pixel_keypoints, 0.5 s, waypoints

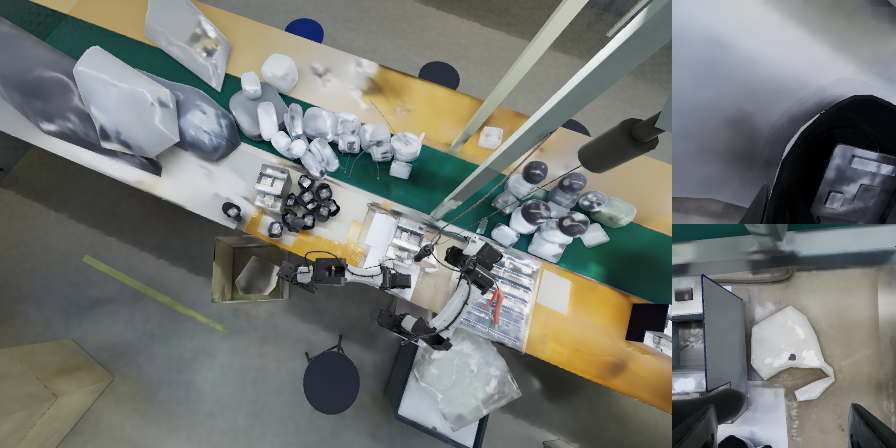R 470 117 1070, 6 -22 97, 91 42 4, 60. L 264 275 1284, 32 24 92, 94 -23 -27, 8. Camera 1343, 2 -27 -96

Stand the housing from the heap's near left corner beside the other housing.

R631561500611539500627549500 L552584491562584488551587495
